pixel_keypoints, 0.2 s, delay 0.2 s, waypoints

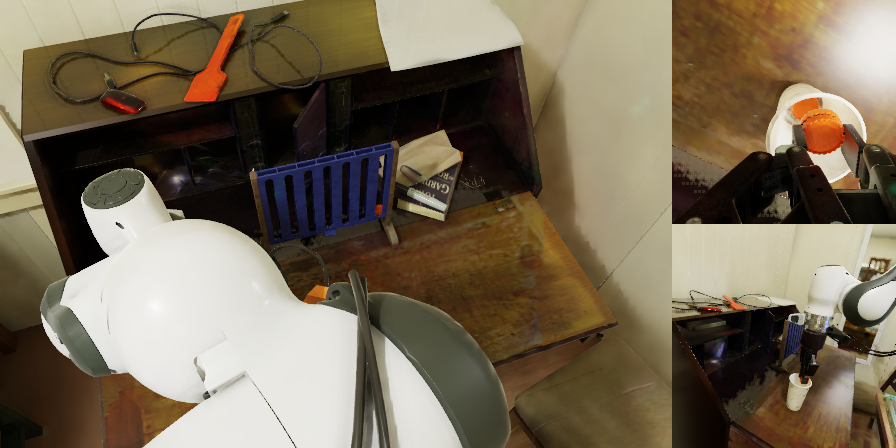R -252 161 853, -1 59 81, -67 60 -44, 30. Camera 908, 0 -59 -81

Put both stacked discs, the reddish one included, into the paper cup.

R328589507353636498342648514
